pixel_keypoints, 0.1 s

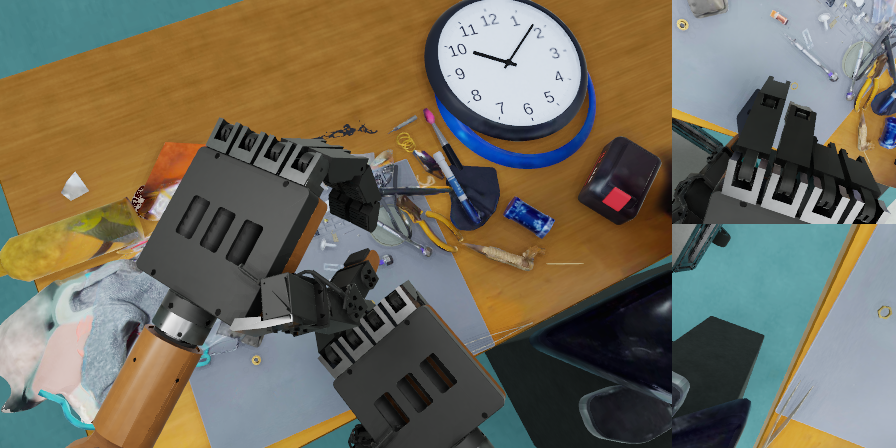R 42 163 687, 5 15 99, 7 99 -15, 49, tips -92 -71 151, -114 -136 149, -76 -138 150, -37 -91 43, -18 -109 36. L 27 9 536, 65 27 71, -7 -91 41, 33, tips -96 79 144, -91 109 148, -68 128 146, -37 90 43, -18 109 35. Camera 760, 10 -30 -95

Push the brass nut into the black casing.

R537713476534657480538738481m500500500r500500499l500500500 L437456500525480499530548502t500500500i499501500m500500500r500500500l500500499
